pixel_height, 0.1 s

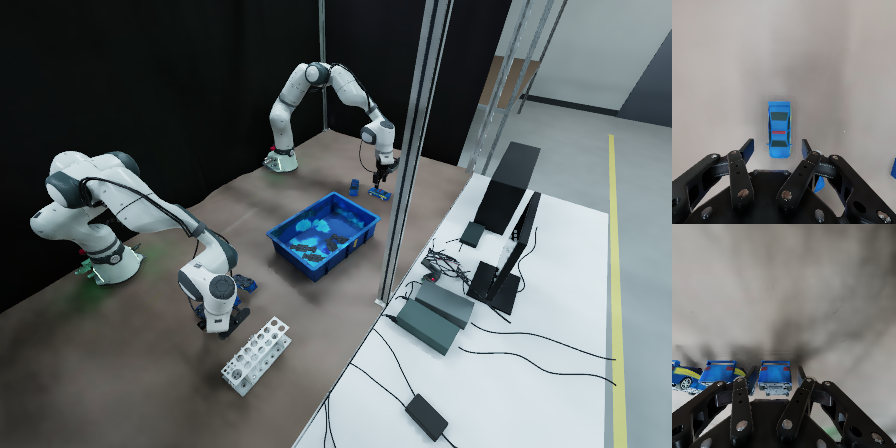R -439 985 580, -37 89 26, -57 0 -82, 66. L 253 940 1388, 0 100 0, -61 0 -79, 78. Camera 1020, 0 67 75, 100 0 0

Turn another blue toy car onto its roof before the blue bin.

R215317042500500500500 L380186072500500500501
